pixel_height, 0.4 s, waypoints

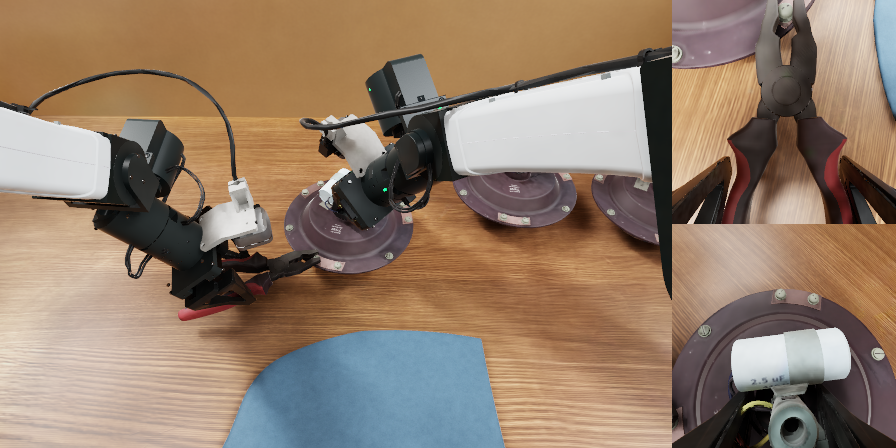R 12 443 441, -44 79 44, 69 -2 73, 38. L -126 485 346, 55 83 11, 23 -2 -97, 69. Camera 531, -1 74 67, 100 1 0

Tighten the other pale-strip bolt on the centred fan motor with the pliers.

R349202088500500500493 L244280041501500493493
